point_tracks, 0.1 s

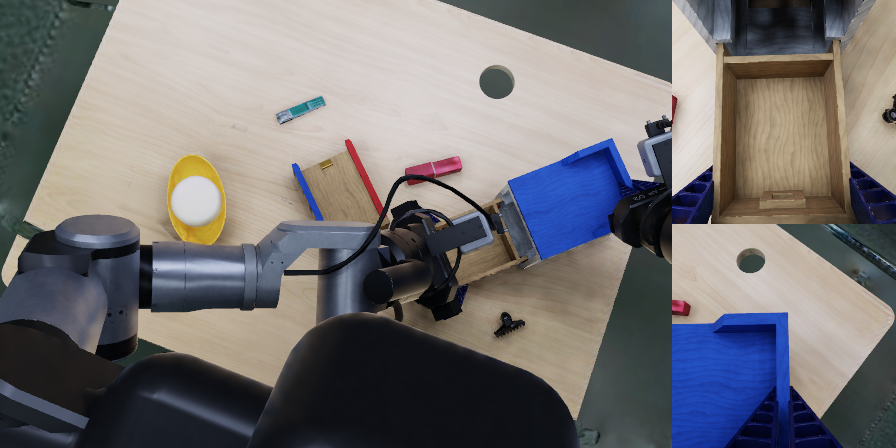R 359 -48 1107, -21 -41 89, 93 -36 6, 9. L 152 41 1193, 54 -7 84, 37 92 -16, 88. Camera 1226, 0 -16 -99
0: (680.8, 224.5, 1.001)
1: (616.0, 189.1, 1.106)
2: (637.6, 180.8, 1.108)
10: (408.3, 264.6, 1.092)
11: (466.4, 292.5, 1.184)
12: (435.1, 217.5, 1.201)

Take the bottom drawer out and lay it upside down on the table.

0: (680.8, 224.5, 1.001)
1: (619.4, 187.8, 1.107)
2: (634.2, 182.1, 1.108)
10: (396.3, 268.7, 1.090)
11: (454.2, 292.8, 1.183)
12: (425.9, 224.8, 1.199)
